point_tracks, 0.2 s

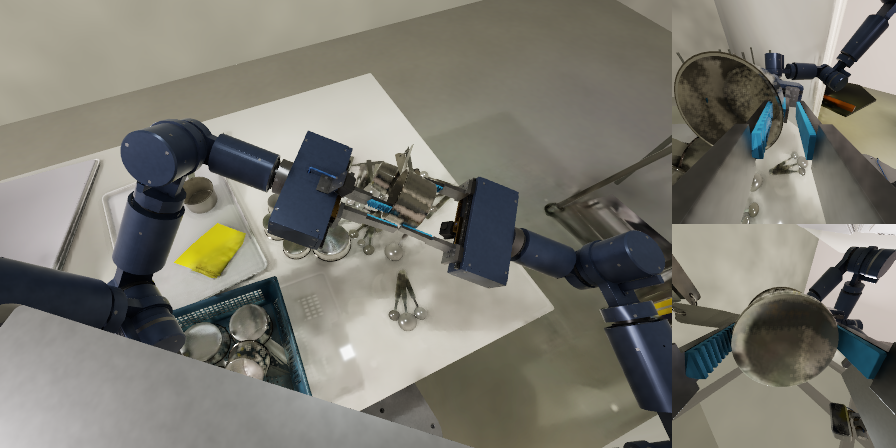R 123 -30 502, -93 -35 -9, -30 89 -33, 82. L 80 -9 473, 93 35 9, -27 85 -45, 22. Base. Head 15 60. Camera 709, -1 -50 -87
0: (482.7, 231.4, 0.512)
1: (421.4, 177.4, 0.518)
2: (407.0, 234.1, 0.485)
10: (313.5, 189.1, 0.463)
11: (386.9, 230.1, 0.464)
12: (392.5, 206.1, 0.483)
base: (0.000, 0.000, 0.000)
head: (0.263, 1.046)

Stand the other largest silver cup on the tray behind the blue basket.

0: (482.8, 231.2, 0.511)
1: (420.1, 181.8, 0.514)
2: (408.2, 228.8, 0.486)
10: (316.1, 189.4, 0.464)
11: (390.9, 223.5, 0.470)
12: (393.4, 212.2, 0.479)
head: (0.260, 1.044)
